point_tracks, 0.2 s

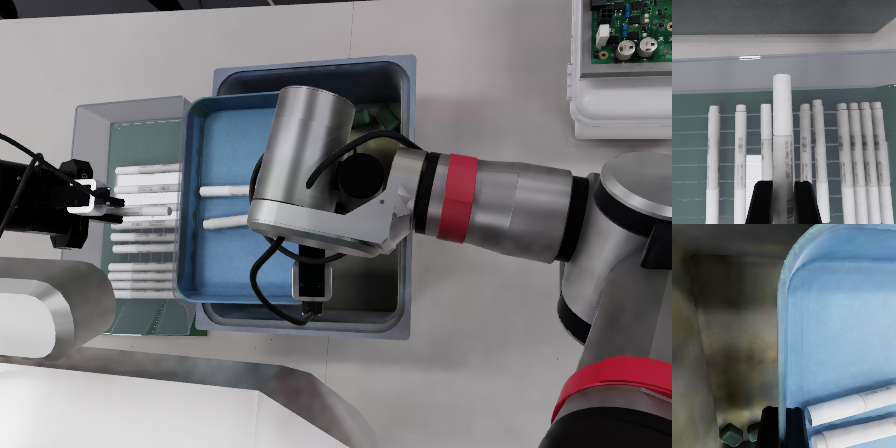R -21 -12 741, 3 14 99, -100 -2 3, 2. L -321 -18 875, 68 12 73, -2 99 -14, 12. Camera 856, -26 -14 -96
0: (311.6, 195.6, 0.623)
1: (327.7, 214.5, 0.741)
2: (309.3, 214.2, 0.742)
10: (24.2, 198.7, 0.787)
11: (111.1, 222.1, 0.872)
12: (112.8, 200.1, 0.877)

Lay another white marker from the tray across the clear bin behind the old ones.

0: (311.6, 195.5, 0.623)
1: (326.7, 214.5, 0.741)
2: (310.3, 214.2, 0.742)
10: (48.1, 201.7, 0.832)
11: (128.9, 221.3, 0.917)
12: (130.0, 204.2, 0.921)
